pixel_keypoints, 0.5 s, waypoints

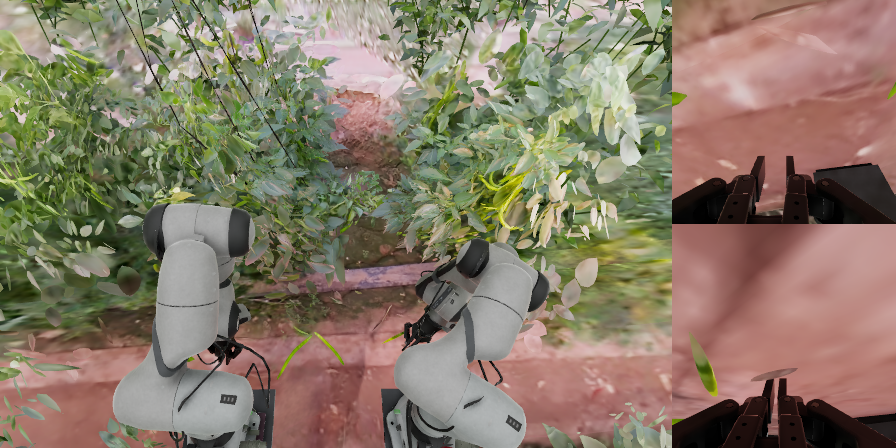R 265 473 1479, -55 77 33, 64 64 -42, 7. L -376 457 1320, -10 83 55, 98 19 -10, 23. Camera 1509, 2 -54 -84

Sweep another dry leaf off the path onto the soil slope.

R595648506571672511577684507 L387666500394704500384700500
